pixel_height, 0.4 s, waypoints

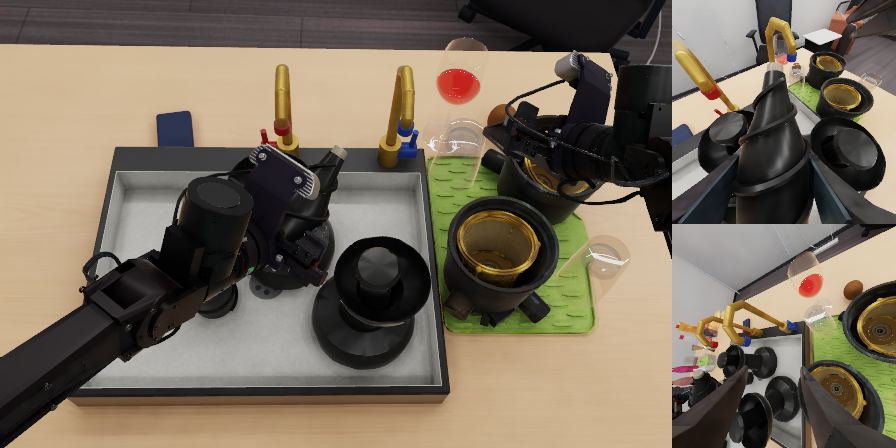R 227 578 453, -48 63 61, 82 57 6, 57. L -28 618 367, 50 53 68, 80 3 -60, 65. Camera 853, 3 87 50, 100 -3 0

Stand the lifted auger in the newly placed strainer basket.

R443138327496472524501 L342183271518516488459
